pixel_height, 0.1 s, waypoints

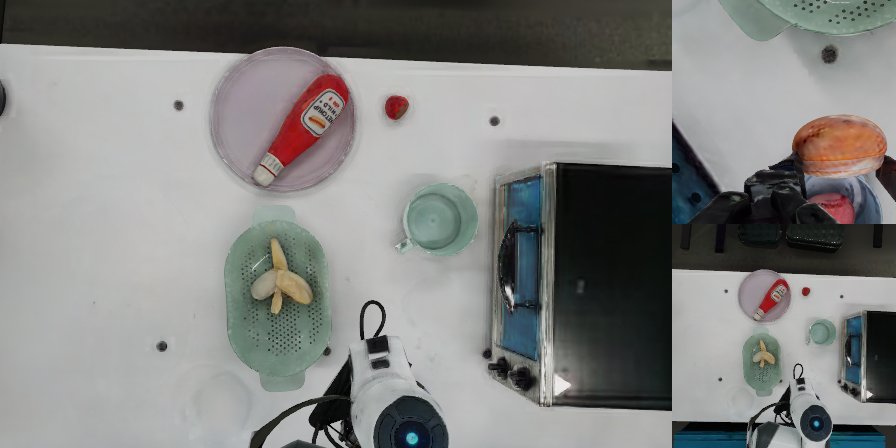R 71 898 -227, -3 99 -12, 57 12 82, 47. Camera 1058, 3 100 4, 100 -3 0

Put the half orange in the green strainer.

R335366159501495499460
